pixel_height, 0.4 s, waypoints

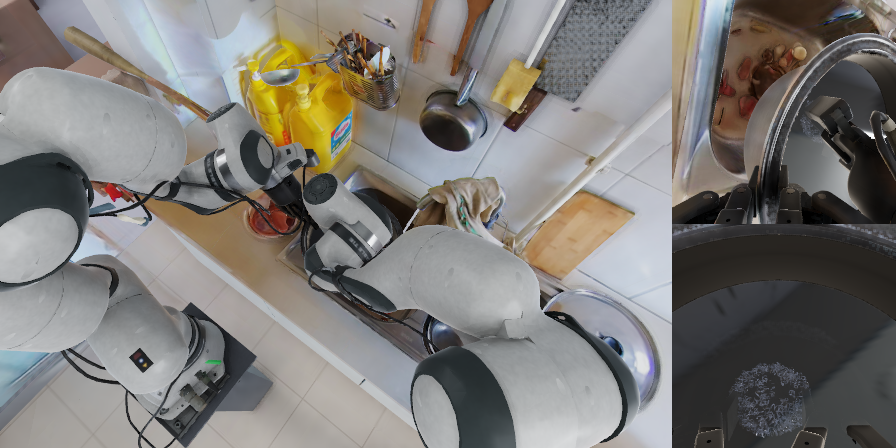R 59 901 379, 26 96 6, 24 0 -97, 54. L -58 821 414, 45 86 -23, 78 -51 -38, 18. Camera 958, 0 89 45, 100 0 0

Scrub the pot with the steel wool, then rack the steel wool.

R356255056499500500467 L313223139500500500482
